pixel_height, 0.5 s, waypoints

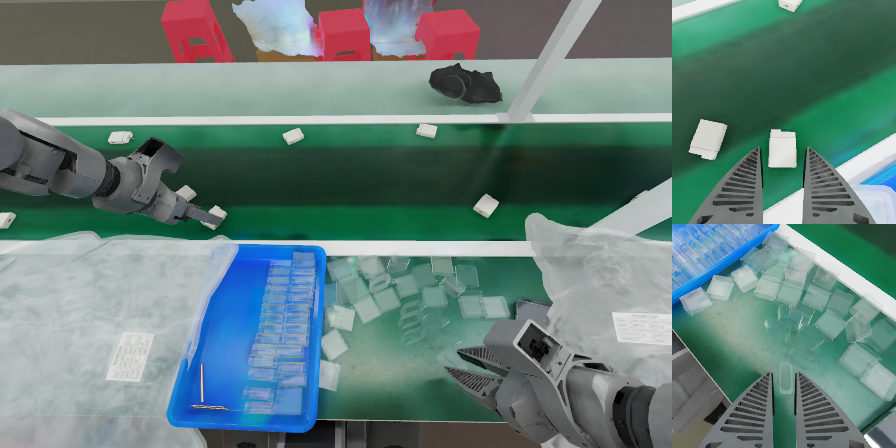R 196 531 51, -27 93 27, 72 0 70, 28. L -311 550 365, 19 92 34, 88 -1 -47, 57. Camera 585, -2 85 52, 100 2 0

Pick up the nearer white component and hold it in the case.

R460365052500500500499 L206216033500500500501
